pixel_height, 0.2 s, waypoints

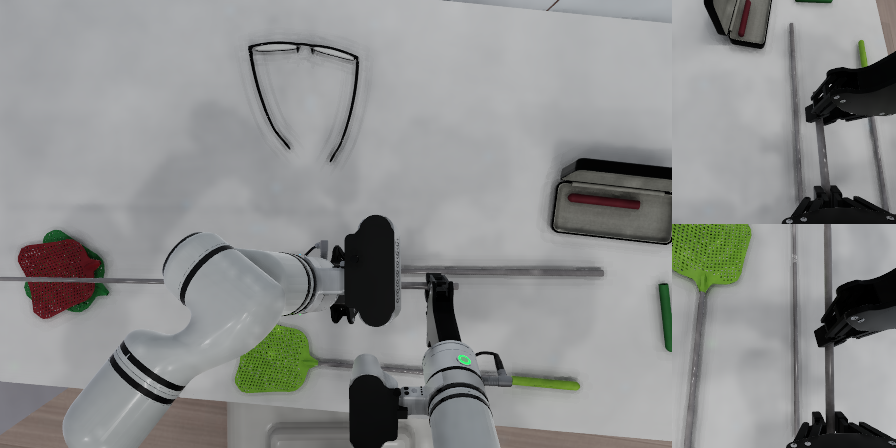R 103 768 -119, 0 91 41, 1 -41 91, 16. L 12 769 -115, 35 92 -15, -2 -15 -99, 9. Camera 860, -2 100 -5, 100 2 0

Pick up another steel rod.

R434288092500500500499 L359285090500500501491
